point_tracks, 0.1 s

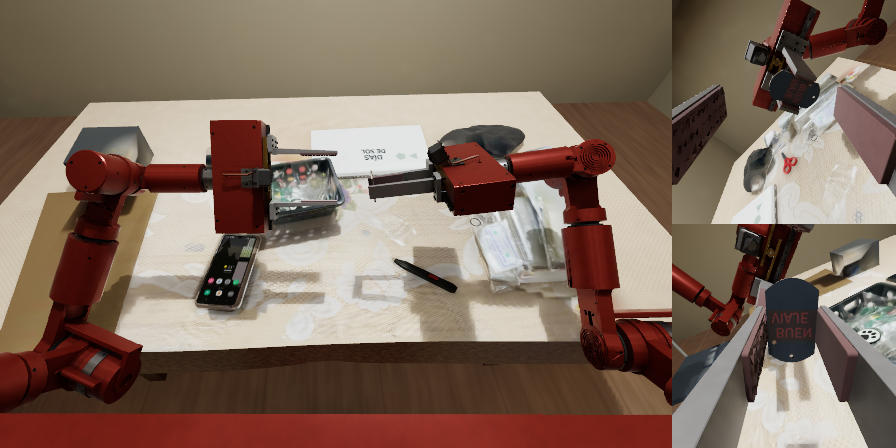R 63 -57 493, -98 11 14, 7 -50 86, 28. L -11 -69 482, 100 0 -1, 0 99 13, 66. Base. Head 0 50. Camera 550, 0 -65 -76
0: (457.9, 176.0, 0.475)
1: (377.7, 193.1, 0.472)
2: (376.4, 180.8, 0.513)
10: (249.7, 178.4, 0.484)
11: (329.1, 206.8, 0.488)
12: (328.9, 149.0, 0.477)
base: (0.000, 0.000, 0.000)
head: (0.000, 0.872)

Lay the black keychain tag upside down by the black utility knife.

0: (460.1, 175.7, 0.471)
1: (380.1, 200.0, 0.485)
2: (380.3, 188.0, 0.521)
10: (227.6, 178.4, 0.485)
11: (307.2, 206.7, 0.489)
12: (306.4, 149.1, 0.478)
base: (0.000, 0.000, 0.001)
head: (0.000, 0.871)
